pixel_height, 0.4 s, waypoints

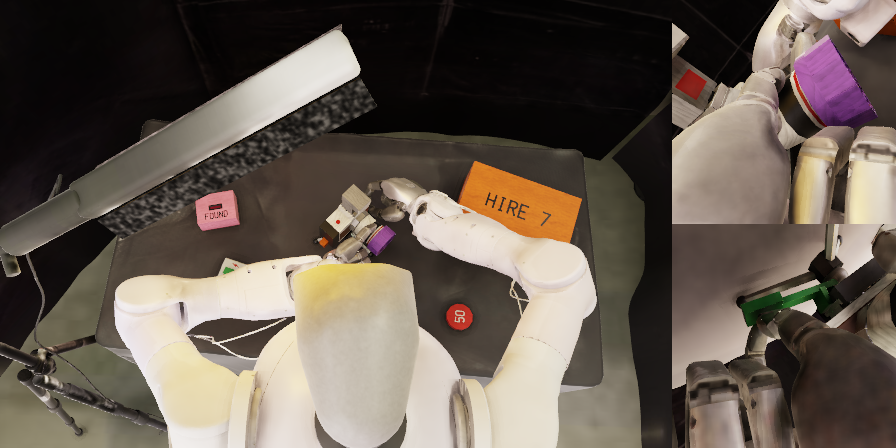R 70 1221 500, -67 74 -4, 2 -4 -100, 0, tips -31 -98 188, -31 -101 188, -18 -80 97, 2 -80 89, 20 -86 80. L 79 1156 400, 81 1 58, -2 100 1, 53, tips -45 73 198, -44 139 199, -16 78 99, 5 79 94, 23 83 83. Camera 1272, -1 94 34, 100 1 0

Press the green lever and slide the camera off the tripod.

R367205047500499496500t500501501i500499500 L373234116500500500490t500499500i500500500
